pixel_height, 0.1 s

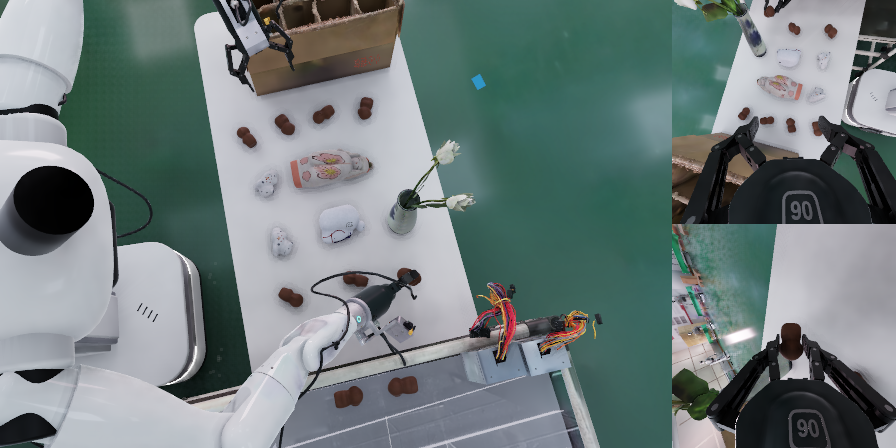R 182 1267 179, 57 70 42, -59 71 -38, 40. L -144 1046 601, 33 84 -43, -88 12 -46, 98. Camera 1333, 0 97 24, 100 0 0

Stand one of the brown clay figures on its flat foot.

R407277065511513510460 L274082287500500500500
